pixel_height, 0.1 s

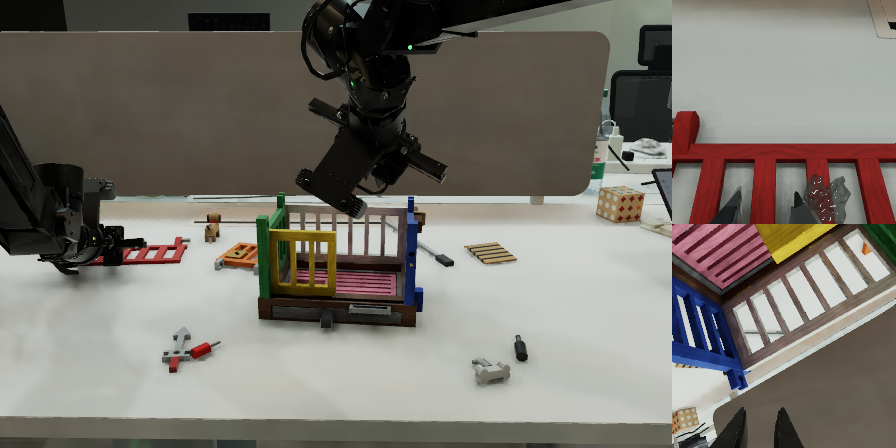R 46 162 657, 3 72 69, -81 -38 44, 17. L -368 331 837, -5 48 87, 100 0 6, 25. Camera 343, 0 32 95, 100 0 0

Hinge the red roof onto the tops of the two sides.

R393147210500524533499 L105255007499499500475
